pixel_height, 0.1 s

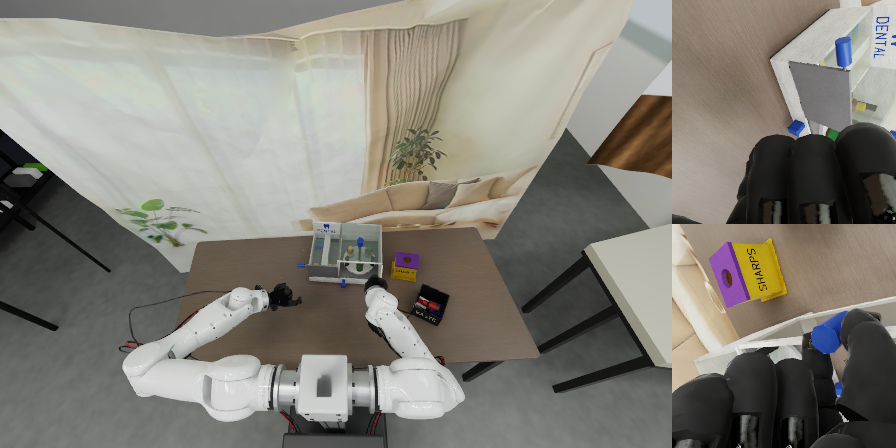R 146 1097 495, 27 96 -10, 4 -11 -99, 17, tips -19 -139 195, 0 -156 179, -18 -126 102, 0 -129 94, 5 -127 81. L -253 1156 531, -15 91 40, 94 1 34, 79, tips -61 108 194, -43 209 195, -16 121 101, -5 122 92, 9 124 83. Camera 1317, -2 78 62, 100 3 0

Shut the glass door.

R368293220507485501483t500500500i500500500m500500500l500500500 L285295161500500500502t501500500i501499500r500500500
